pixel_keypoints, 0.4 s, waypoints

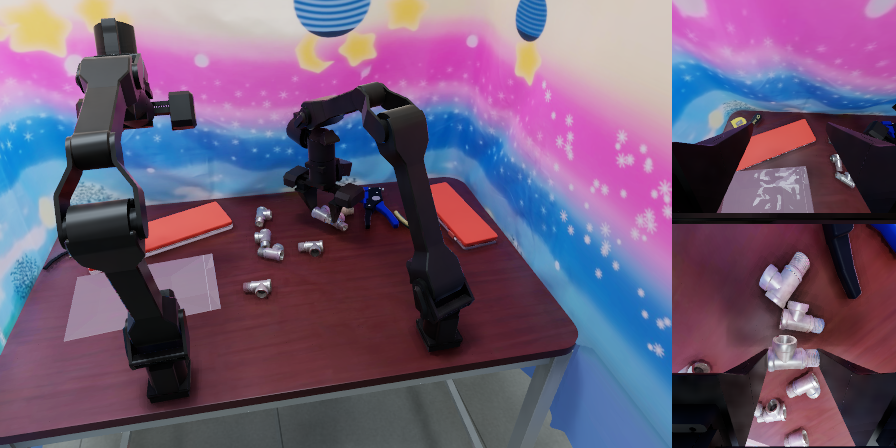R -28 -23 1122, 2 83 56, 80 32 -50, 50. L -347 -181 907, -17 6 98, 98 -12 18, 86. Camera 676, 0 -82 -58

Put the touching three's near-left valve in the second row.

R458468382456540378469544402 L297324500344350501280357499
